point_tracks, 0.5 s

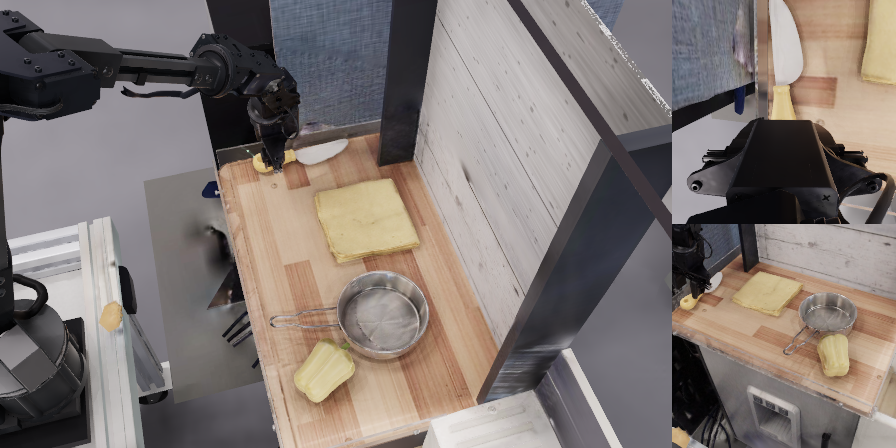R -85 -96 832, -6 35 94, 28 91 -32, 35. Camera 673, 0 -58 -82
0: (263.7, 96.7, 0.719)
1: (262.8, 128.3, 0.841)
2: (273.6, 166.7, 0.823)

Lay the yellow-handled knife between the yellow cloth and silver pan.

0: (262.7, 97.0, 0.722)
1: (260.7, 129.4, 0.843)
2: (270.9, 167.8, 0.824)
